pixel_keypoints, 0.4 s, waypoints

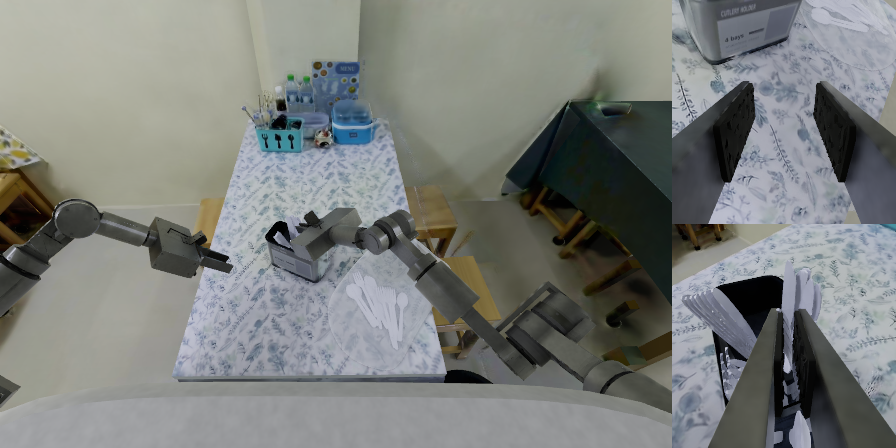R -98 12 900, -56 -7 83, 71 -54 44, 5. L -281 99 805, 66 37 65, 50 42 -75, 35. Base. Head 0 49. Camera 868, 0 -66 -76

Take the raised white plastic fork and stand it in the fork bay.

R488514504460514499471502506 L343535500392568497387549504 B500500500 E500499
